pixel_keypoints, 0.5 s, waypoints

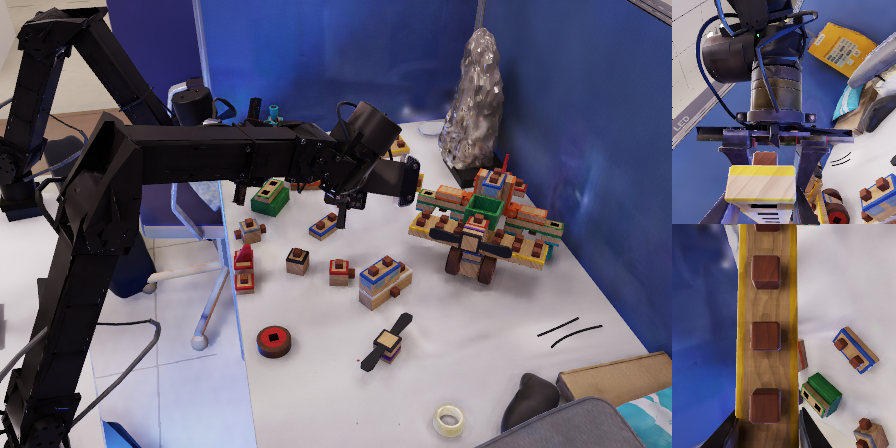R 26 -82 980, 12 -8 99, -17 98 10, 34. L -81 -100 950, 77 20 -60, -18 98 9, 31. Camera 740, 0 -78 -63

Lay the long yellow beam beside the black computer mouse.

R509419499518411501516430497 L394388500443433500451369499
